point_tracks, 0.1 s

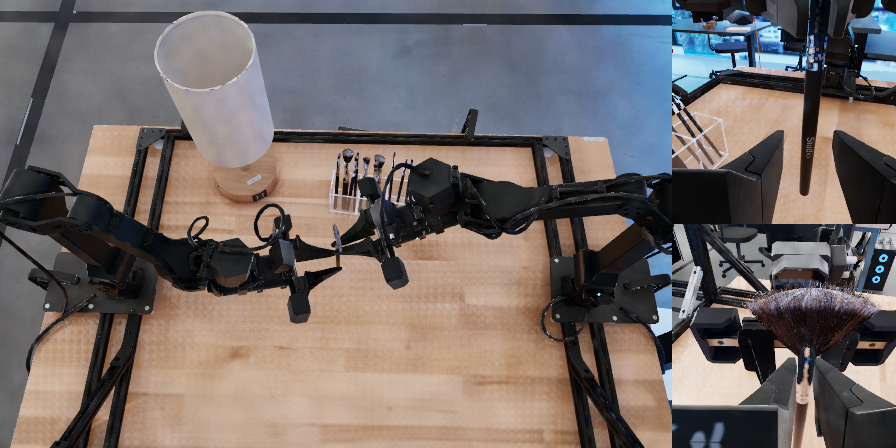R 6 37 834, -92 33 21, -23 -89 40, 7. L -6 66 888, 96 -13 26, 23 88 -41, 26. Camera 1025, 1 -42 -91
0: (410.4, 222.3, 0.808)
1: (341.9, 254.7, 0.828)
2: (338.0, 239.5, 0.839)
10: (263.4, 272.8, 0.857)
11: (335.7, 274.3, 0.878)
12: (329.7, 250.2, 0.897)

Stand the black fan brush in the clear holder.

0: (410.5, 222.4, 0.808)
1: (341.5, 252.8, 0.830)
2: (338.6, 241.6, 0.838)
10: (261.7, 272.4, 0.855)
11: (334.3, 274.0, 0.876)
12: (328.2, 249.3, 0.895)
